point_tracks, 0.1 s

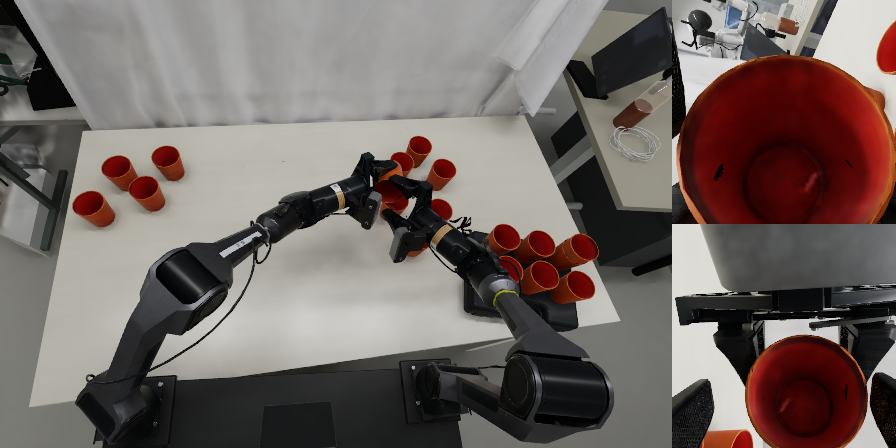R 119 -55 752, -61 -59 53, 7 -70 -71, 87. L 114 -103 786, 83 -36 43, -8 68 73, 59. Camera 865, 11 -43 -90
0: (435.3, 232.1, 0.689)
1: (388.1, 216.0, 0.790)
2: (397.4, 177.6, 0.714)
10: (342.7, 194.9, 0.734)
11: (384.2, 190.8, 0.814)
12: (390.9, 163.2, 0.757)

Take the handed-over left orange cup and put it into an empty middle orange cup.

0: (430.2, 225.7, 0.695)
1: (384.2, 209.5, 0.796)
2: (393.3, 171.2, 0.718)
10: (342.7, 195.0, 0.734)
11: (385.8, 184.1, 0.799)
12: (389.0, 170.8, 0.772)
